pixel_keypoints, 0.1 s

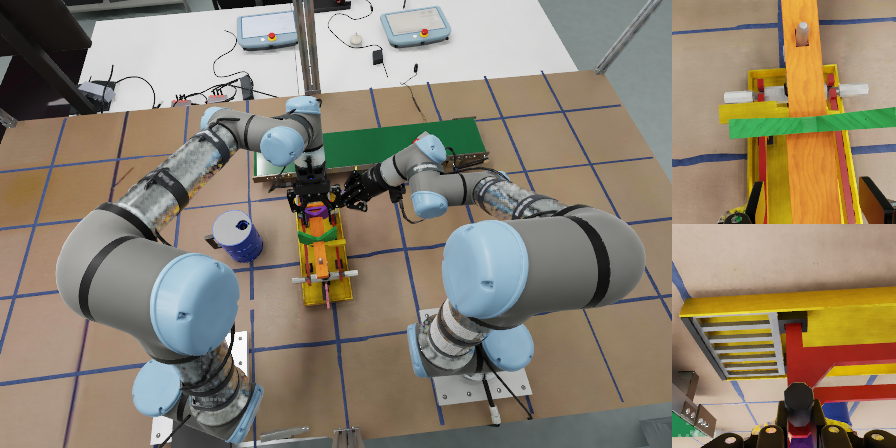R 15 -66 1013, -69 37 62, 10 90 -43, 18. L -51 -11 935, 7 82 56, -99 10 -2, 65. Camera 1019, -2 -42 -91

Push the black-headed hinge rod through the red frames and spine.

R535440500504463496506471504 L476424484463486485498480485
